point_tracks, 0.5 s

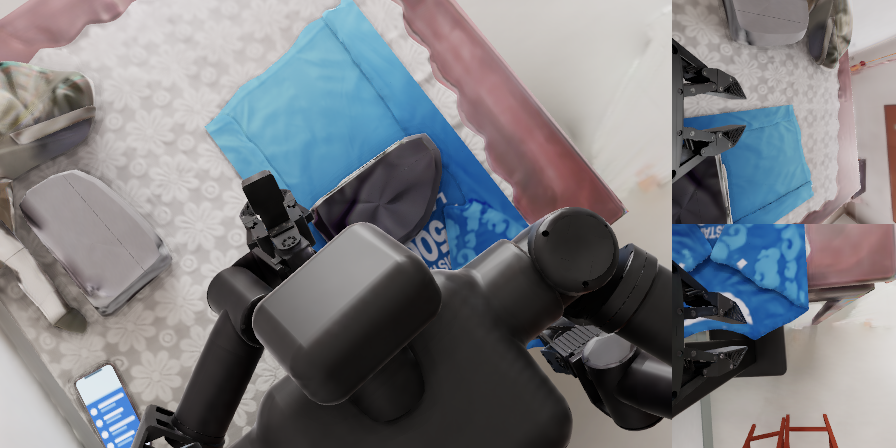R 361 207 1436, 0 16 99, 55 82 -14, 36. L -118 -33 1375, -29 -38 88, 89 -45 9, 41. Camera 1505, 0 -16 -99
0: (564.8, 343.1, 1.318)
1: (536.7, 330.9, 1.440)
2: (555.8, 358.2, 1.432)
10: (281.1, 232.2, 1.270)
11: (280.9, 195.3, 1.378)
12: (247.8, 212.0, 1.372)

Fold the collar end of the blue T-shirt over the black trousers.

0: (556.8, 350.9, 1.341)
1: (529.5, 338.3, 1.463)
2: (548.4, 365.1, 1.456)
10: (251.3, 235.0, 1.267)
11: (240.8, 197.8, 1.372)
12: (212.3, 222.6, 1.365)
